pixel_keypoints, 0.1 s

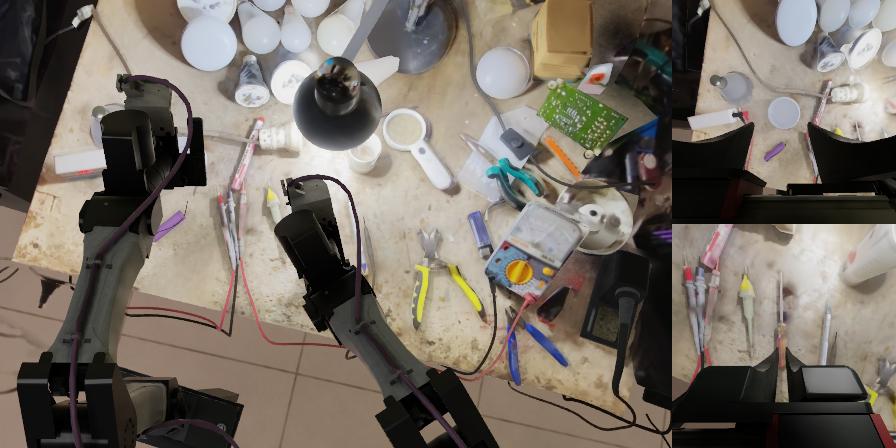R -34 30 1147, -15 -44 88, 97 -24 5, 10. L -253 -107 1081, 2 -55 84, 100 3 0, 86. Camera 1154, 0 -21 -98

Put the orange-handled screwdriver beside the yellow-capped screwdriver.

R487587501470533502482528501 L315454500369395500297393500
